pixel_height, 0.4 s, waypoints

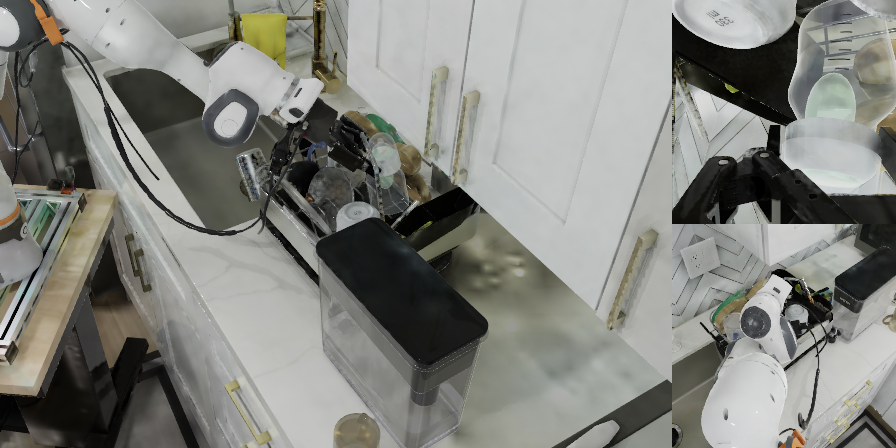R 84 899 1135, 81 55 -20, 10 20 97, 64. Camera 1106, 1 68 73, 100 -1 0

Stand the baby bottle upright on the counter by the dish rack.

R368130266501508501460
